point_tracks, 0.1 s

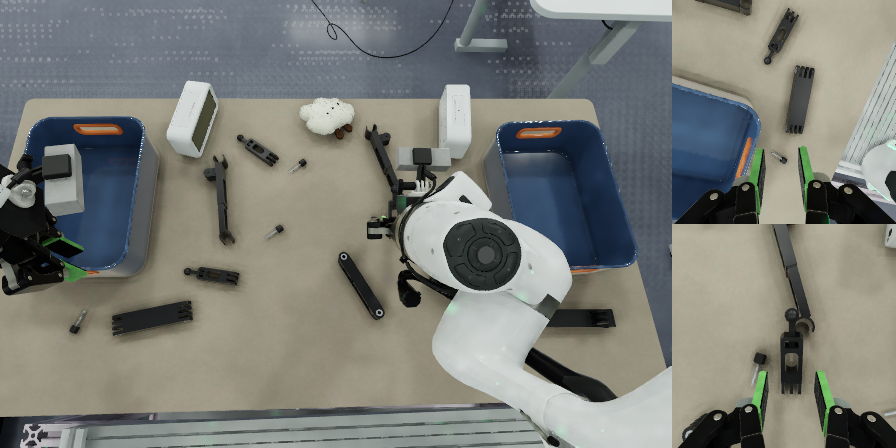R 111 -3 710, -7 -12 99, 100 -3 7, 46. L -349 50 526, 16 41 90, 39 81 -44, 34. Camera 717, 3 -33 -94
0: (416.9, 232.2, 0.591)
1: (380.1, 223.2, 0.707)
2: (417.0, 221.9, 0.712)
10: (-15.8, 223.8, 0.418)
11: (72.5, 279.5, 0.514)
12: (68.5, 244.8, 0.537)

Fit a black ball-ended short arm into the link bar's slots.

0: (413.5, 237.2, 0.613)
1: (378.5, 227.2, 0.730)
2: (413.8, 226.0, 0.734)
10: (-15.7, 223.8, 0.418)
11: (72.4, 279.5, 0.514)
12: (68.4, 244.6, 0.537)
